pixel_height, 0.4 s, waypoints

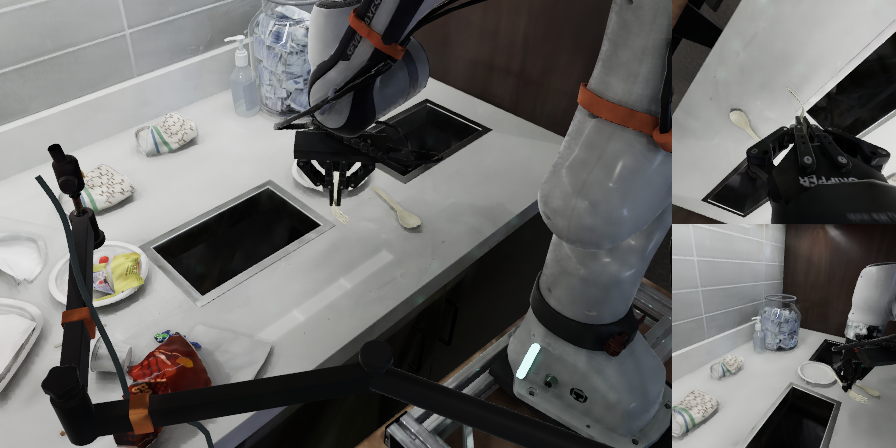R 6 659 844, 0 100 1, -100 0 6, 8. Camera 726, 1 65 76, 100 -1 0

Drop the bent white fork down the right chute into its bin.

R376150063498526500492
